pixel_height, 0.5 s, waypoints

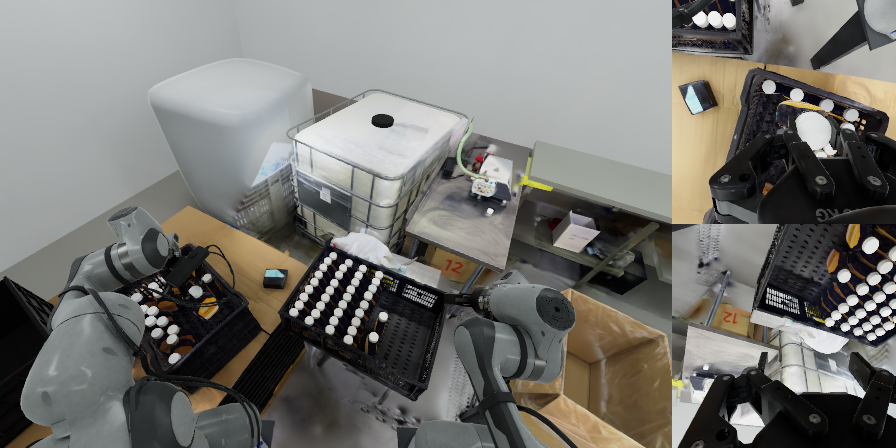R 395 730 378, 0 87 50, -100 -2 5, 87. L -431 800 426, 19 98 -9, -39 0 -92, 36. Camera 1228, 2 73 68, 100 -3 0

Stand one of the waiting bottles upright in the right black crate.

L258284423500509499464
